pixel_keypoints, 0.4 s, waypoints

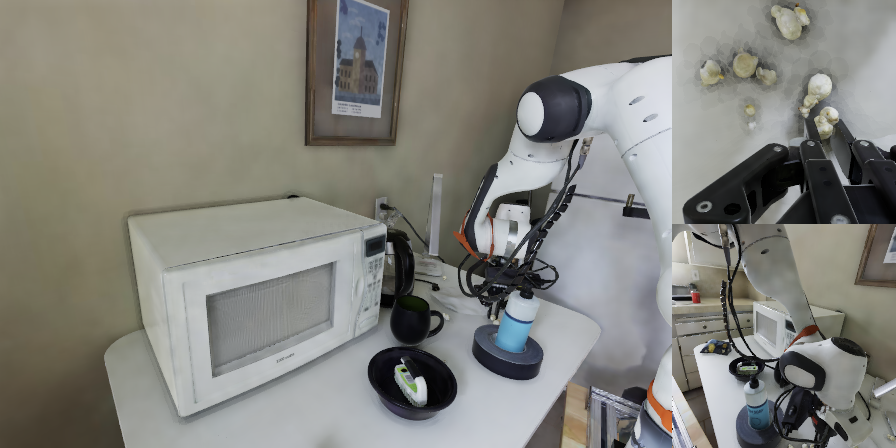R 479 276 995, -4 96 27, -96 -11 24, 17. Camera 544, 4 -96 -28

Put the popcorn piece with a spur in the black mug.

R660566473661623474645620475
